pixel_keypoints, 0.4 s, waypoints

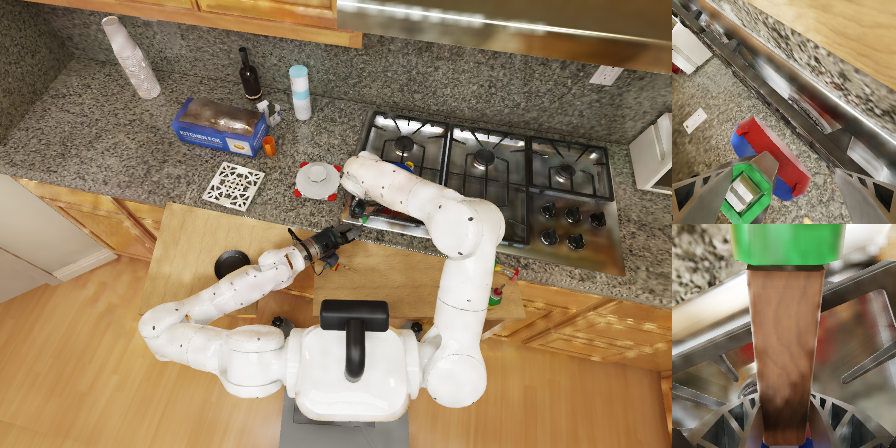R 137 -78 1196, 23 17 96, -78 -56 29, 22. L 57 2 1184, 78 -43 46, -54 -7 84, 58. Camera 1102, -1 -47 -88

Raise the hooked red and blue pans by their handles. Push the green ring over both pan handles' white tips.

R553439470553453481548447472 L485531482509505484522504482
